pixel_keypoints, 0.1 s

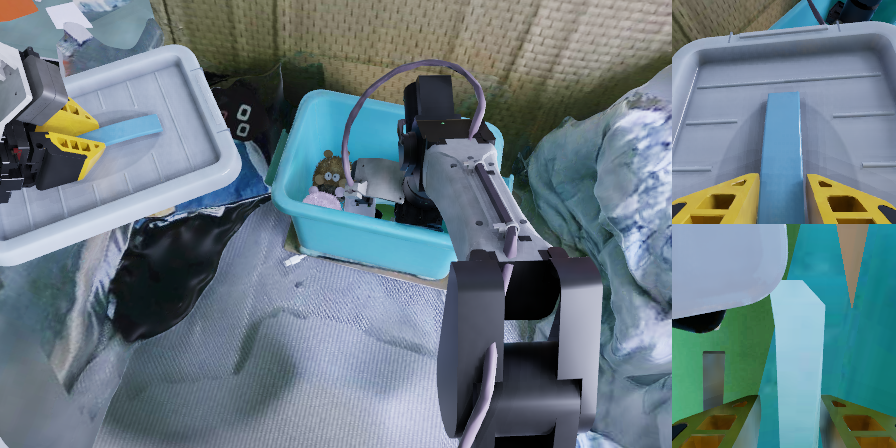R 117 -30 778, 3 19 98, 16 -97 19, 28. L -247 -87 540, 73 -11 67, 41 86 -31, 22. Camera 704, 0 -46 -89

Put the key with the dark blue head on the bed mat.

R593427486580484489584441488 L124372500258390503250352497
